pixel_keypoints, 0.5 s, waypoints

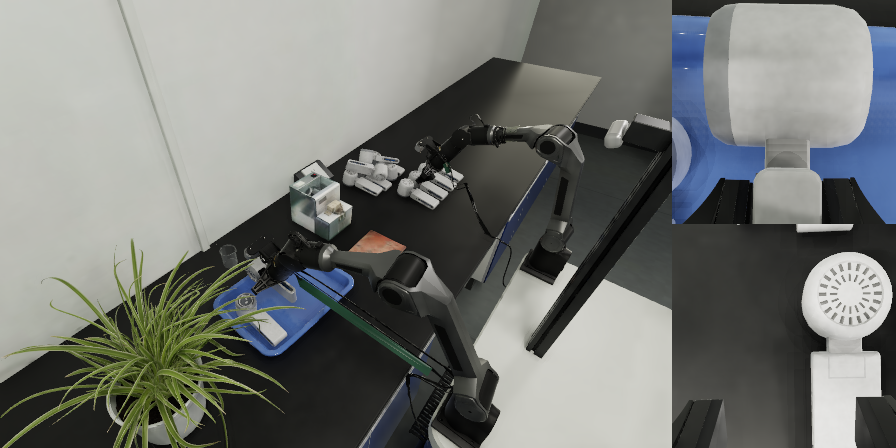R 307 -167 1308, -41 45 79, 58 -54 61, 39. L -170 145 991, -38 38 84, 64 -55 53, 21. Camera 842, 0 -77 -64

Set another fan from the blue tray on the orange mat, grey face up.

R609428352578469355578442360 L504504569501520565500531580
